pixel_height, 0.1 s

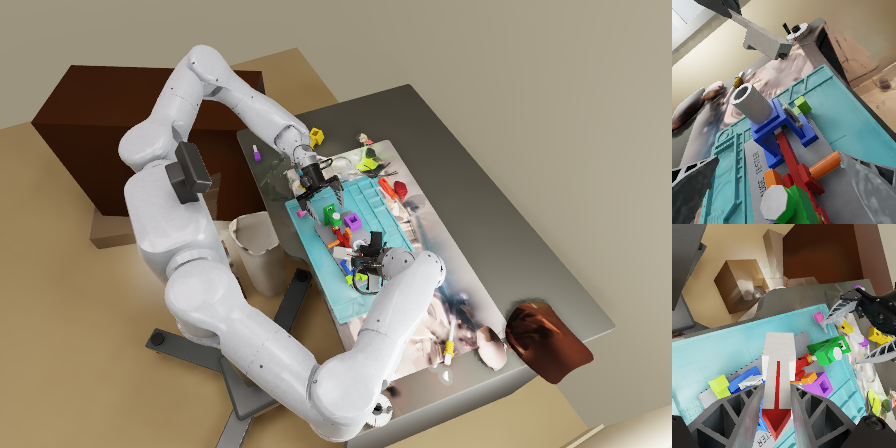R 52 926 548, -45 69 57, 8 -60 79, 16. L -15 992 729, 45 46 -76, -83 53 -17, 82. Camera 1118, 0 82 57, 100 0 0

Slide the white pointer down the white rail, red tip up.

R353252196493489485484 L331215126500500500501
